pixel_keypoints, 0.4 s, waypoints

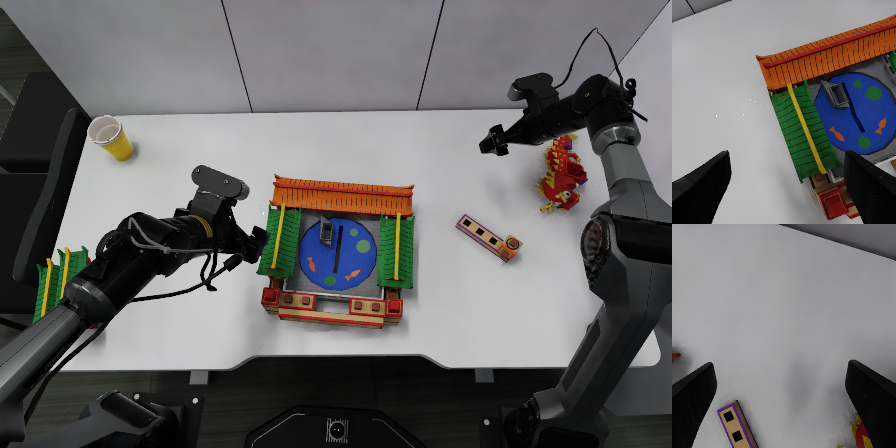R 333 -165 853, -28 8 96, 91 -30 29, 96. L -157 6 714, 25 -8 97, 90 38 -20, 85. Camera 852, -2 -42 -91

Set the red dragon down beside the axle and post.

R776370526705389543762406512 L365516501434524500377486501
